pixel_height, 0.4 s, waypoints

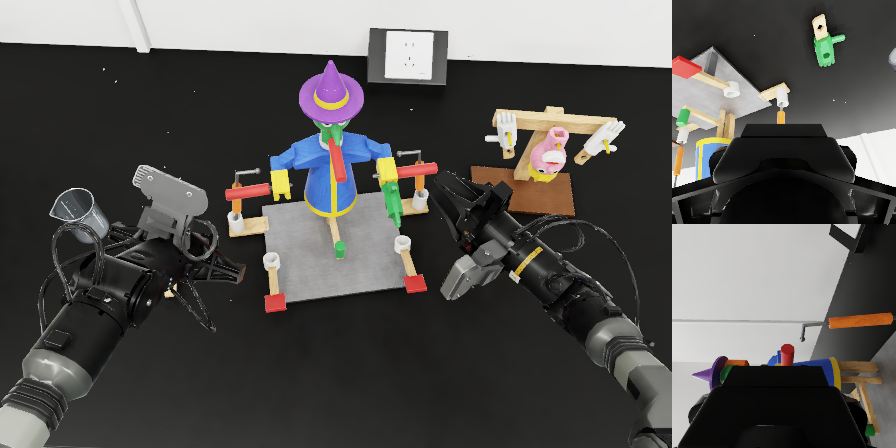R 151 646 416, -65 -5 76, -3 100 4, 30. L -172 664 346, 12 76 64, -95 -10 30, 30. Camera 824, 1 87 49, 100 -1 0

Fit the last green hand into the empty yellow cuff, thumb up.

R444188178500500500501 L172271103466473498499
